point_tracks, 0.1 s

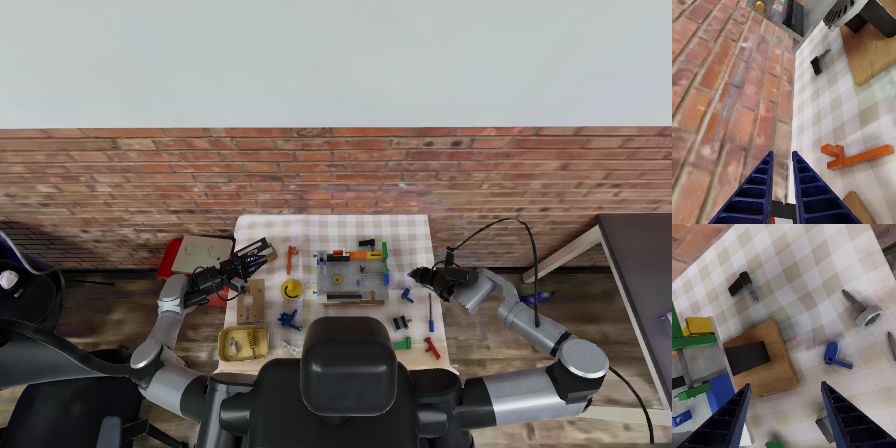R 269 182 1137, -28 -3 96, 84 48 26, 60. L -249 123 1187, 88 -32 36, 10 85 51, 18. Camera 1296, 0 -45 -89
0: (437.0, 285.6, 1.022)
1: (407.2, 273.2, 1.126)
2: (426.0, 283.7, 1.147)
10: (230.4, 271.9, 1.144)
11: (265.5, 263.5, 1.197)
12: (263.3, 254.9, 1.178)

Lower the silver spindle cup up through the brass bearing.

0: (437.9, 288.0, 1.032)
1: (407.7, 274.8, 1.134)
2: (426.6, 284.2, 1.158)
10: (230.4, 271.9, 1.144)
11: (265.5, 263.4, 1.197)
12: (263.4, 255.0, 1.178)
